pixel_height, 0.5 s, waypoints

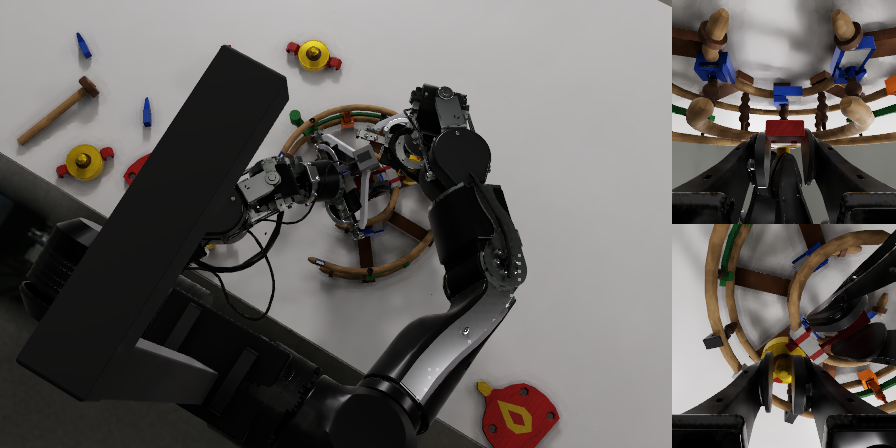R 109 1105 319, 0 100 -1, -95 0 32, 16. L 60 1120 308, 73 63 27, -35 0 94, 28. Camera 1193, 0 98 21, 100 0 0

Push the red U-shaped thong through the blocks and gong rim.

R412168087502501498497 L378178074500500501515
